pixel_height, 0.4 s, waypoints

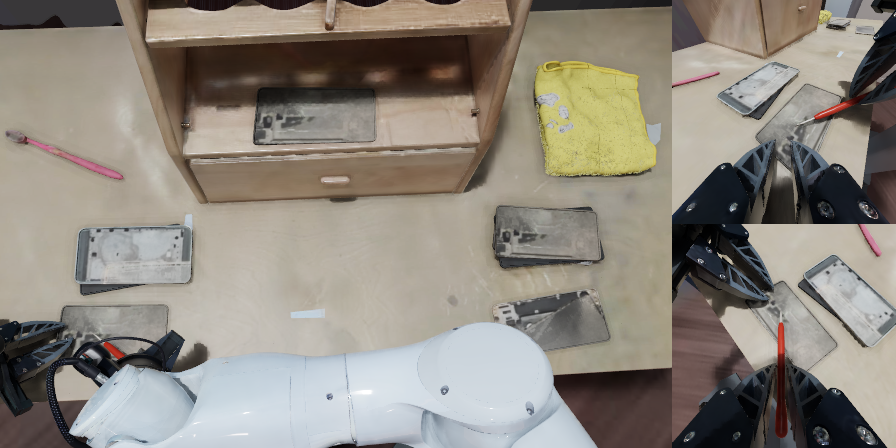R -250 799 40, -36 91 23, 58 3 82, 11. L -368 821 88, 60 66 45, 59 1 -81, 19. Camera 835, 1 96 30, 100 -2 0

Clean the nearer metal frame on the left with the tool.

R174374043499505487489 L062340011499500500499
